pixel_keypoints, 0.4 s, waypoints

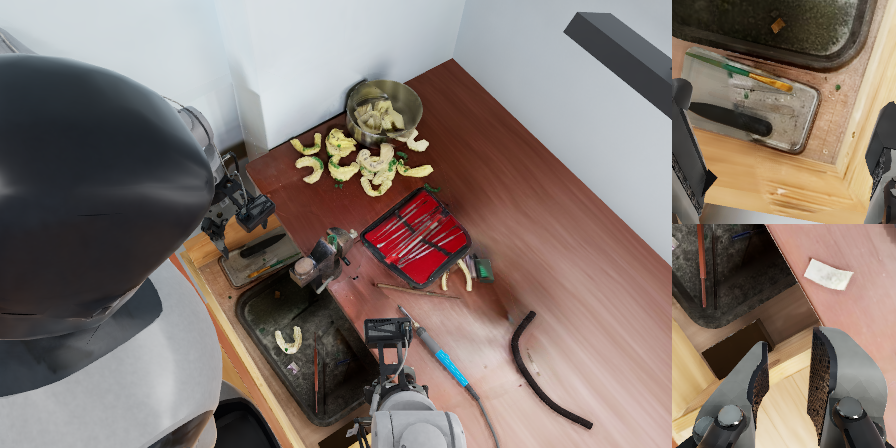R 90 254 882, -2 -2 100, 100 -3 2, 20. L -183 31 1081, 35 72 59, -67 64 -38, 82. Camera 994, 0 -51 -86

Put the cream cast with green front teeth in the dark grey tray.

R566774500541735500569734500 L392425513417513517435449528
